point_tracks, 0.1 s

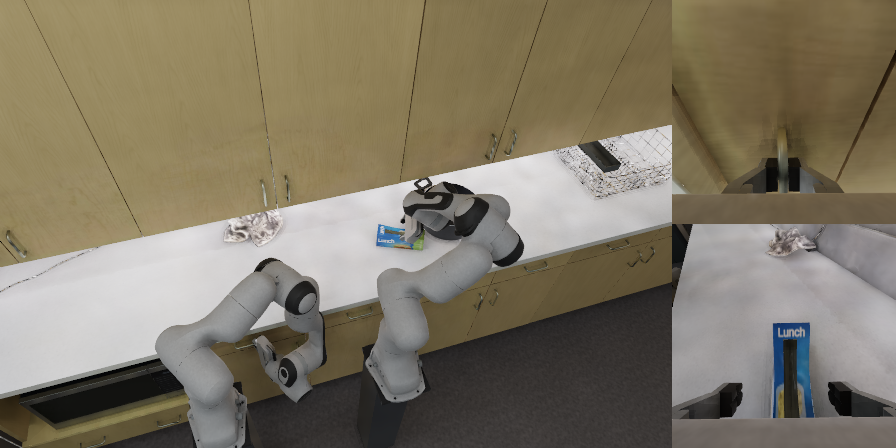R 267 20 1877, -51 53 68, 12 -74 66, 77. L -304 454 1787, -69 -53 49, 0 68 73, 8. Camera 1541, 0 -65 -76
0: (421.9, 212.5, 1.795)
1: (402.6, 238.1, 1.845)
2: (403.3, 220.0, 1.909)
10: (275.8, 364.9, 1.728)
11: (256.3, 345.4, 1.798)
12: (255.4, 341.8, 1.777)

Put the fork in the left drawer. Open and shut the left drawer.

0: (422.3, 210.7, 1.799)
1: (403.1, 236.2, 1.850)
2: (403.6, 217.5, 1.913)
10: (275.3, 361.1, 1.735)
11: (255.7, 342.0, 1.803)
12: (254.9, 339.3, 1.789)
